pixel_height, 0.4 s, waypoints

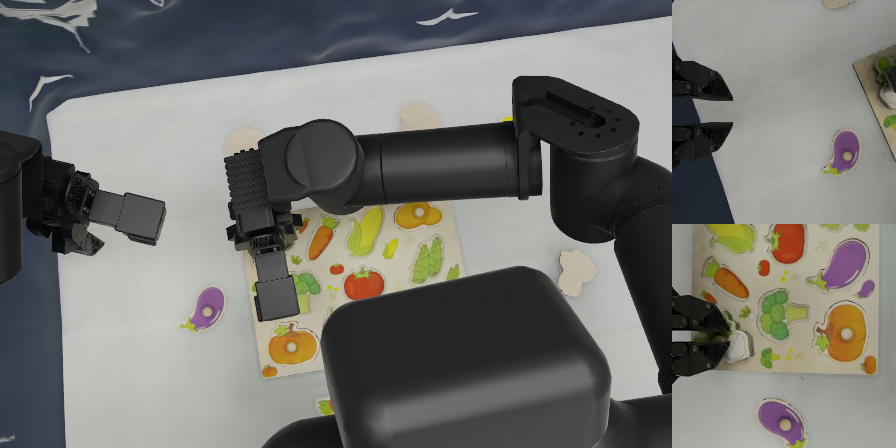R -93 1106 209, 0 100 0, -98 0 -19, 12. L -308 1050 216, 0 100 0, -23 0 -97, 25. Camera 1139, 0 98 21, 100 0 0

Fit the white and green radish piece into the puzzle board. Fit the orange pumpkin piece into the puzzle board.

R267245028500500500488 L096230089500498500501
